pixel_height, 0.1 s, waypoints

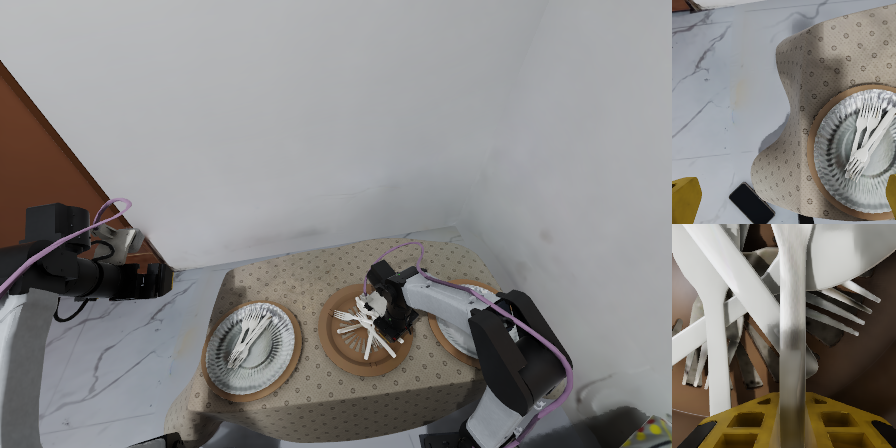R 138 768 317, 0 100 -1, 76 1 65, 10. L -403 492 305, -4 88 46, 100 1 8, 94. Camera 795, -1 73 69, 100 2 0

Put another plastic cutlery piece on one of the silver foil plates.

R397331059500501500496 L139284303500500500501
